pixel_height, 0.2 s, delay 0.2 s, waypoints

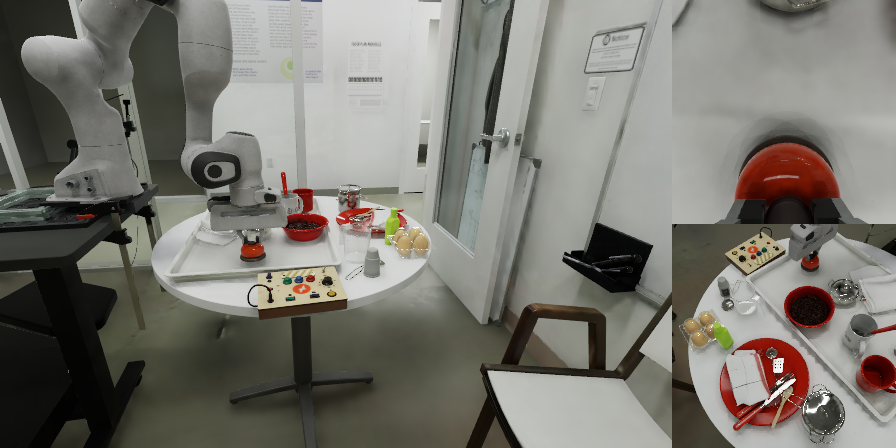R -232 369 851, 0 100 0, 98 0 18, 22. Camera 441, 0 35 94, 100 0 0

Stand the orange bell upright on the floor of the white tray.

R251243061500500500478
